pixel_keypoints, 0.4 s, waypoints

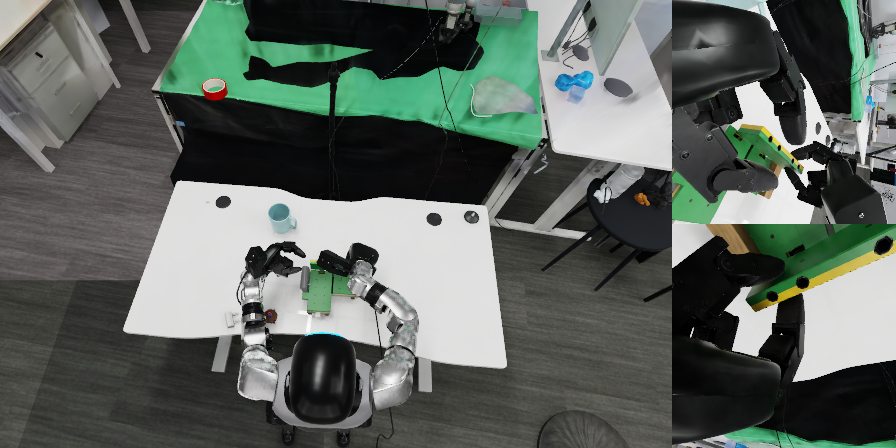R 38 132 1239, -34 47 81, 7 -85 52, 14, tips -8 74 129, -7 98 127, -48 45 63. L -103 113 1161, 97 24 -4, -23 88 -42, 31, tips 5 -69 132, 6 -104 130, -40 -46 63. Camera 1255, 2 -51 -86

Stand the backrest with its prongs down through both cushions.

R526541511512570513511561507i500500500 L426542500463571498468543502t500499500i500501500
